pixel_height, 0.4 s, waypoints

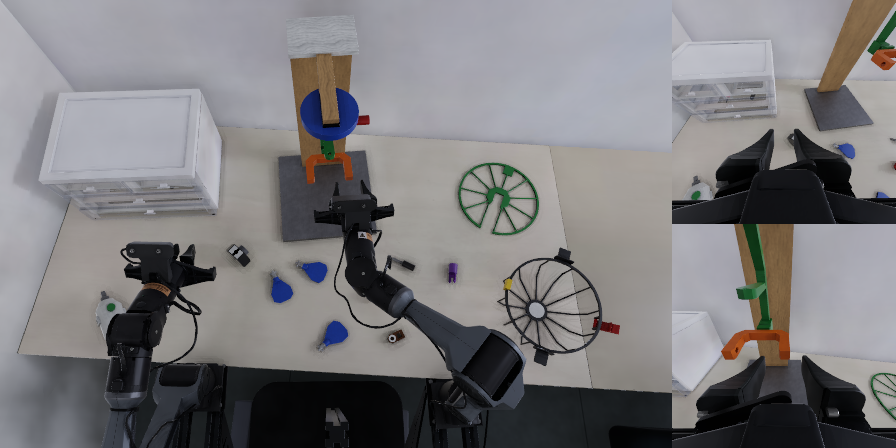R 45 801 406, -9 25 96, 100 0 9, 46. L -291 802 262, 3 61 79, 100 0 -3, 25. Camera 1088, 2 93 37, 100 -2 0

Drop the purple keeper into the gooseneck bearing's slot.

R335214212470472510501 L184251286500500500499
